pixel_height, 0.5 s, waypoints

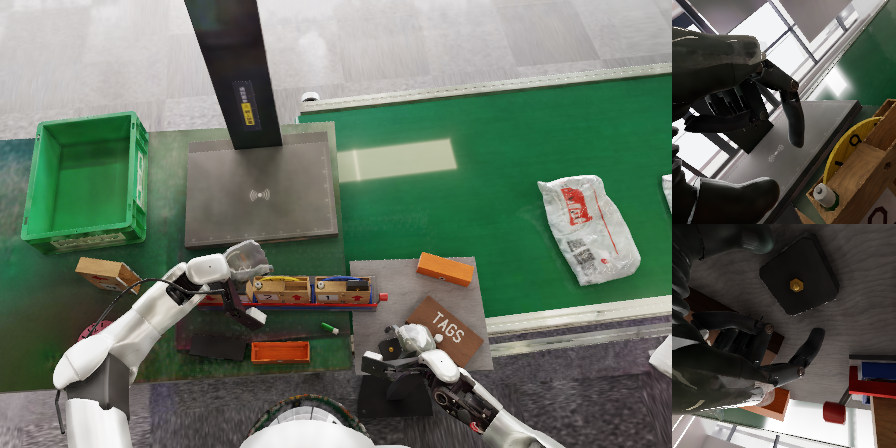R 139 1270 247, -25 97 -7, -28 0 96, 73, tips 23 100 125, 22 185 122, 2 108 56, -15 114 66, -36 110 60. L -204 1115 396, -7 97 22, -92 2 -38, 24, tips 21 -115 121, 23 -148 125, 2 -109 60, -15 -115 69, -37 -114 64. Camera 1300, -1 90 43, 100 1 0

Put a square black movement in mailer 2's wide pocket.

R393353020500500499487t500501500i500496501 L255277185500500500504t500500500i500500500
